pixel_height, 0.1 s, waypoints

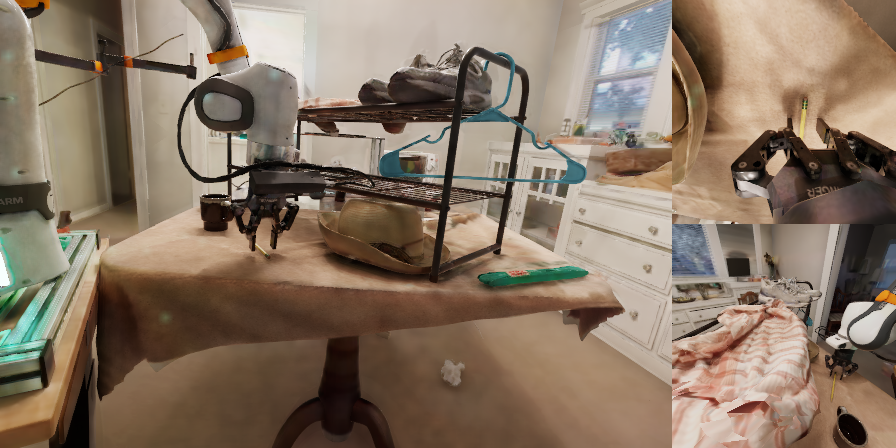R -141 224 704, -8 99 14, -87 0 -49, 43. Camera 247, 1 23 97, 100 -6 0

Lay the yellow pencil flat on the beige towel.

R263209100500499500546
